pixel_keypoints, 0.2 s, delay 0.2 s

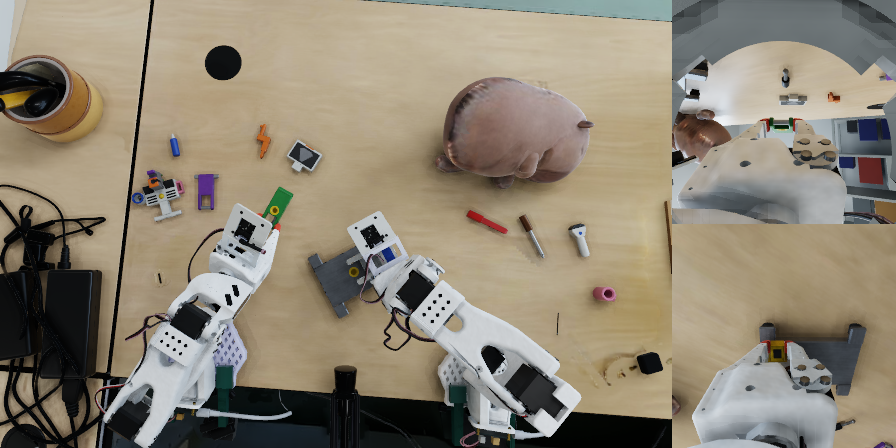R 71 79 632, -3 5 100, -88 47 -5, 13. L -95 2 613, 44 -65 62, -85 -51 6, 21. Camera 669, 0 -12 -99

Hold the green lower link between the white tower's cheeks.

R567598500561579500542594500 L374603495418492495441513495
